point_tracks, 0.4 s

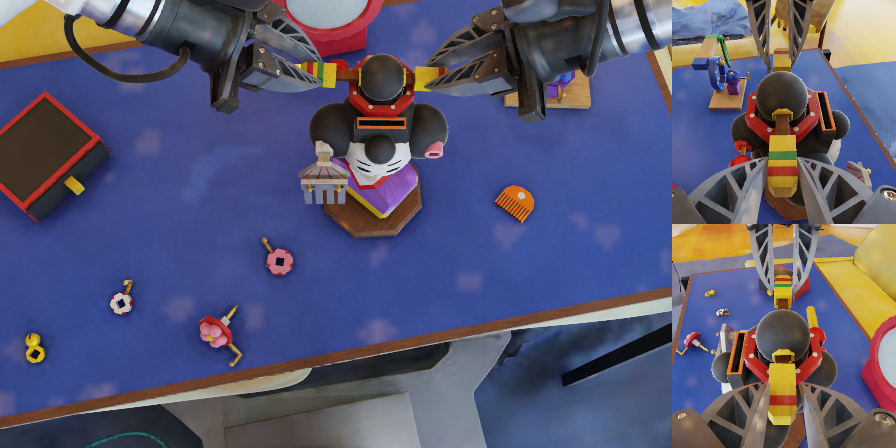R 102 -142 687, -81 18 56, 3 -94 35, 17. L -25 -147 685, 79 24 57, -4 94 -35, 17. Camera 1036, 0 -34 -94
0: (566.1, 35.1, 0.620)
1: (443.0, 92.8, 0.681)
2: (442.0, 59.8, 0.693)
10: (197.8, 20.1, 0.617)
11: (309.1, 87.5, 0.679)
12: (311.0, 54.4, 0.691)

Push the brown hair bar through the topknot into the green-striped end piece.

0: (566.0, 35.0, 0.621)
1: (442.8, 87.0, 0.683)
2: (442.1, 65.6, 0.691)
10: (207.8, 20.6, 0.617)
11: (318.8, 80.1, 0.681)
12: (319.7, 62.1, 0.688)
